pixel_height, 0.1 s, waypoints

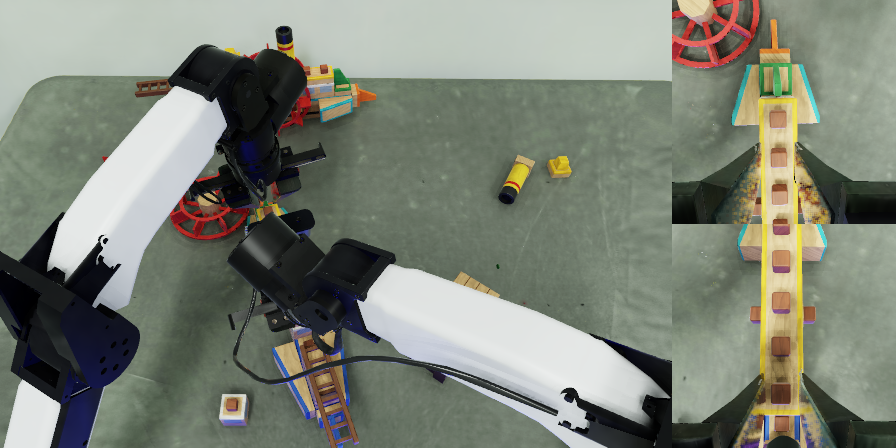R -44 581 306, -16 87 46, 95 0 33, 19. L -92 553 438, 0 97 22, 95 -7 31, 20. Camera 708, 0 81 58, 100 0 0

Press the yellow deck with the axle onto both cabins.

R299296128501501500501 L268207142497499505499
